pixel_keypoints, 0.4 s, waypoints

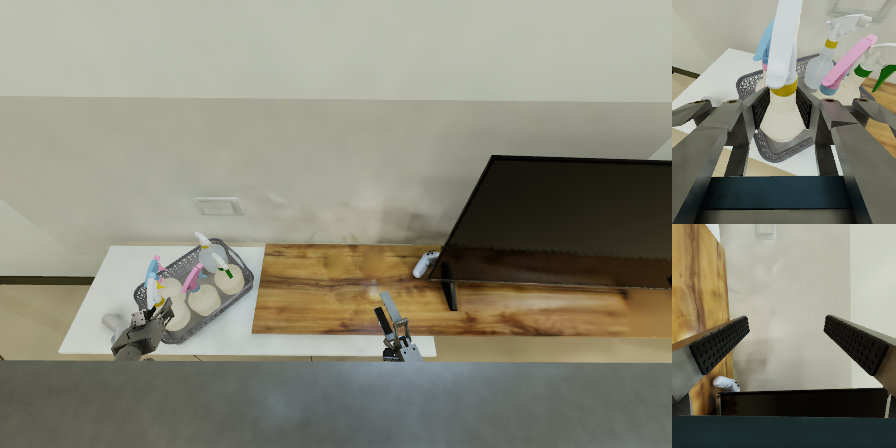R 111 192 816, -34 -77 53, 4 -58 -81, 92. L -502 233 919, -22 -23 95, 95 -27 16, 34. Base. Camera 1040, 0 -59 -81

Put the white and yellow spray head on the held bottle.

R564680500540625504547598496 L322661545341624539326632540 B500500500
